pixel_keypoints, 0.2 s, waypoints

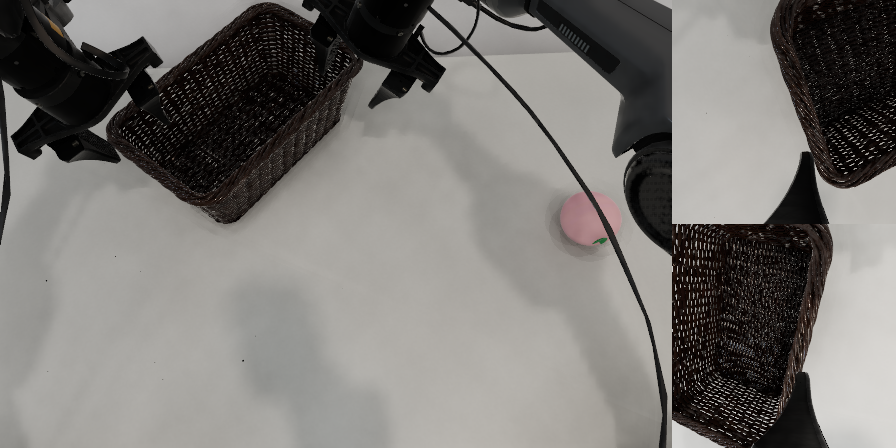R 18 -153 592, -25 31 92, 83 55 4, 56. L -201 -92 561, 23 25 94, 81 -59 -4, 56. Camera 606, -5 -50 -87

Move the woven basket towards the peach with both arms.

R539172530477252525530313523 L209279522318333521266405514
